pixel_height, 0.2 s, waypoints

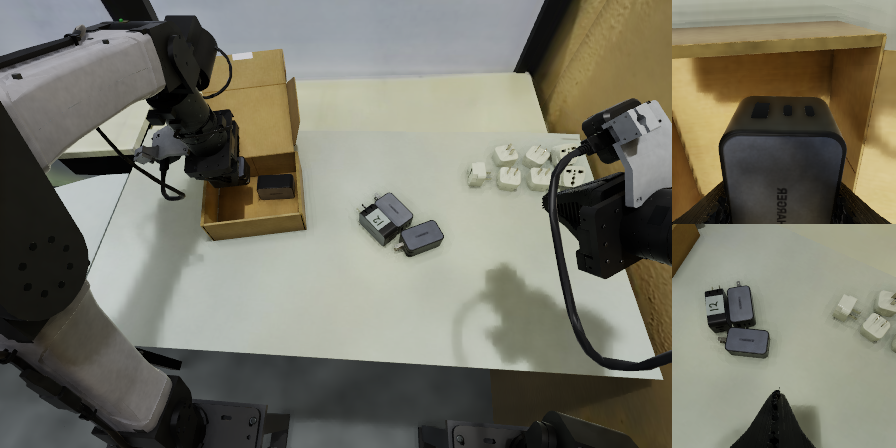R 214 332 195, -32 70 63, 90 2 44, 0. L -198 473 360, 6 99 12, -7 -12 99, 40. Camera 567, -4 88 47, 100 5 0

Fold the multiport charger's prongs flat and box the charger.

R607210249499531499500 L224177067503500508488
